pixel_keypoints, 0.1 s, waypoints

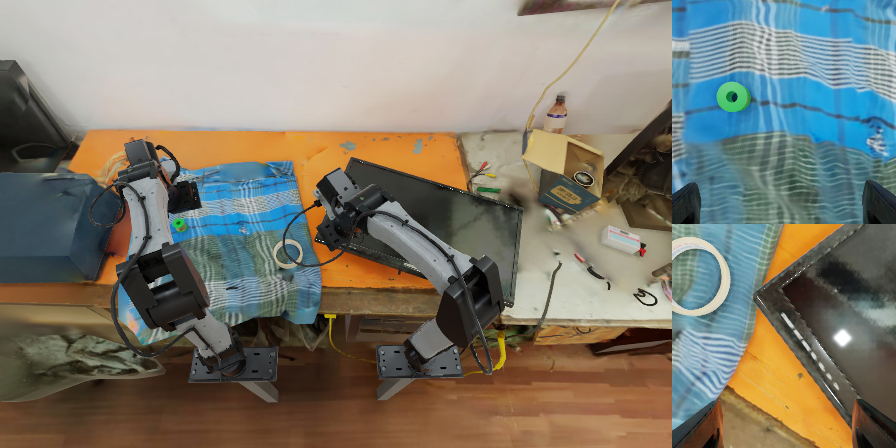R 4 24 882, -21 23 95, 83 -48 29, 63. L -399 -47 908, -12 14 98, 96 -25 15, 78. Camera 940, 2 -53 -85

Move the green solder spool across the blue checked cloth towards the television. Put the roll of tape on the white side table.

R501503514479528515504506511 L327459524361468521325481521
